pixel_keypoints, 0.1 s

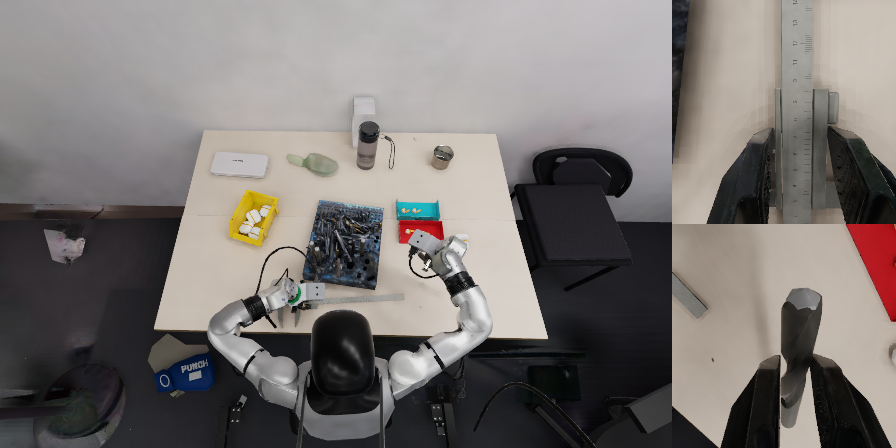R 269 108 994, -12 28 95, 58 -76 29, 16. L -84 244 1067, 37 40 84, 5 89 -45, 29. Camera 1076, -1 -45 -89

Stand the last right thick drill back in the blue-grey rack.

R607549464578551470582543465 L455603500474621506473612494
